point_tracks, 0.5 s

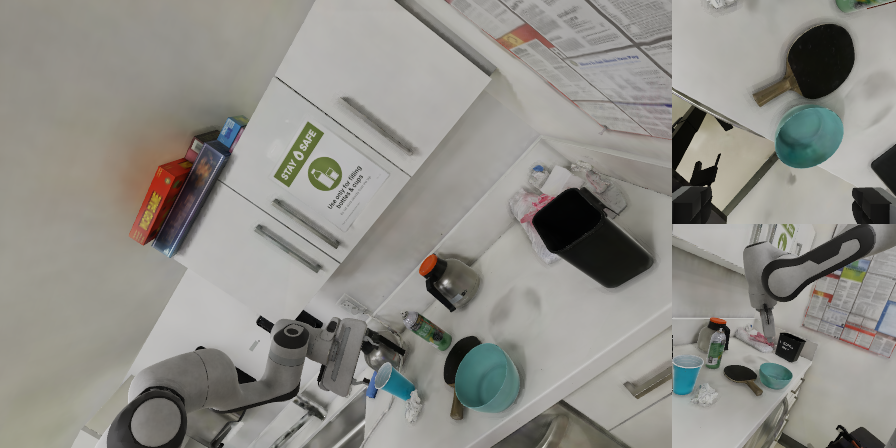R 94 379 885, 94 24 -25, 31 -91 29, 78. Camera 659, -82 -57 -10
0: (329.2, 348.8, 0.915)
1: (365.4, 382.3, 0.870)
2: (375.3, 345.1, 0.899)

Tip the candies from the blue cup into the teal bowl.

0: (332.0, 367.8, 1.064)
1: (367.5, 386.6, 1.004)
2: (369.8, 357.3, 1.081)
